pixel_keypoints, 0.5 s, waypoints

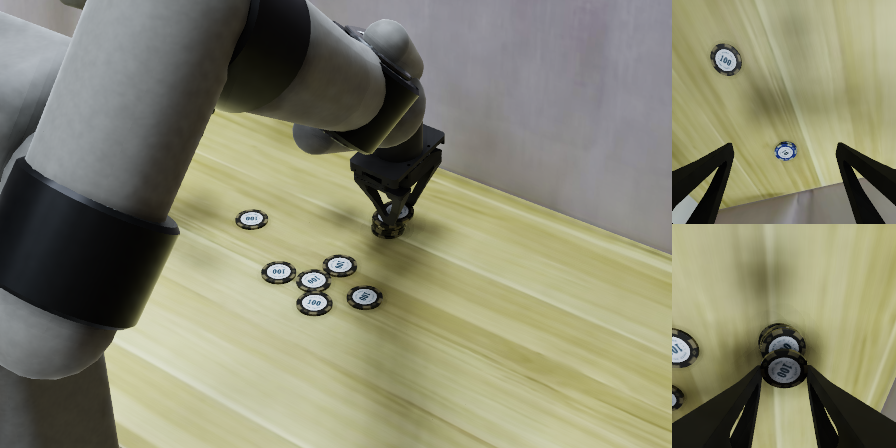R 74 -21 1301, 5 74 67, 60 -56 57, 39. L -202 -101 1288, 1 82 57, -84 32 -44, 88. Camera 768, 0 -82 -57

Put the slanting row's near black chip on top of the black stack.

R558357503546494505571457502 L318232500284392499371351501
